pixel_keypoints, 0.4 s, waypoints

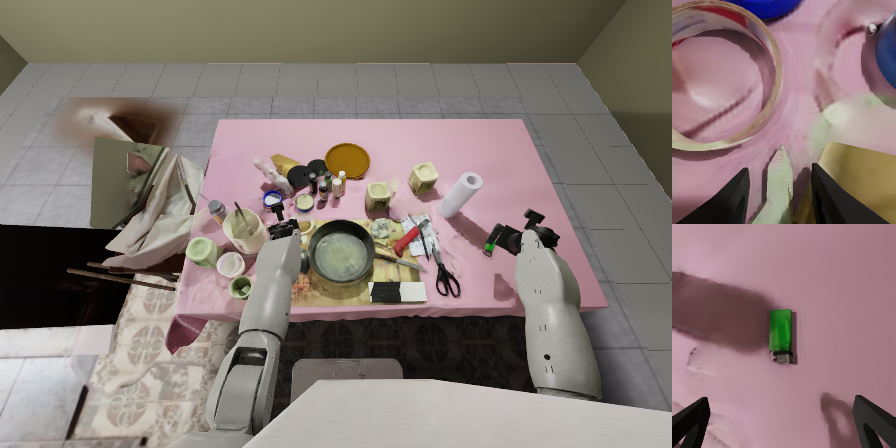R 542 62 859, 24 7 97, 84 49 -25, 89. L -193 20 1021, -19 -10 98, 94 -29 16, 38. Base. Head 0 62. Camera 929, 1 -46 -89

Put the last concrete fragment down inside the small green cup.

R685529500653516500687542500 L450514500456504499444510501 B500500500
